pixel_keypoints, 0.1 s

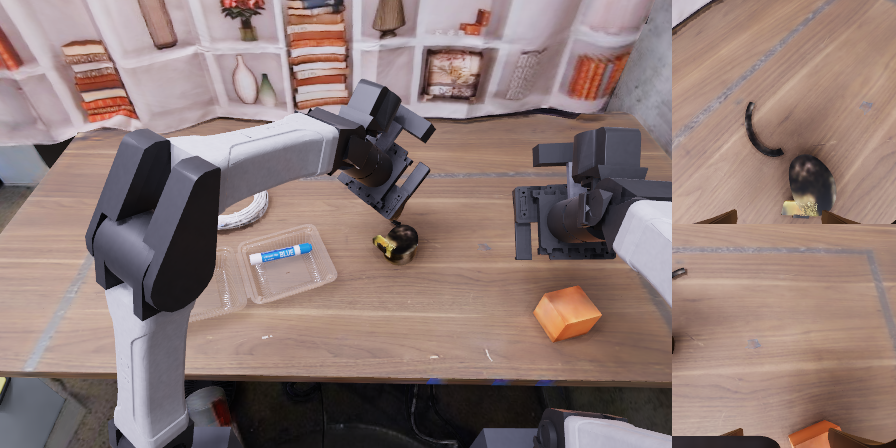R 320 46 643, 14 7 99, 99 -2 -13, 74. L 77 -36 739, 46 15 87, 67 59 -46, 73. Camera 638, -2 -68 -73

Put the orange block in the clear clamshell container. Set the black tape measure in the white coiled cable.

R772577484692583481758567495 L531454518574500521529462519
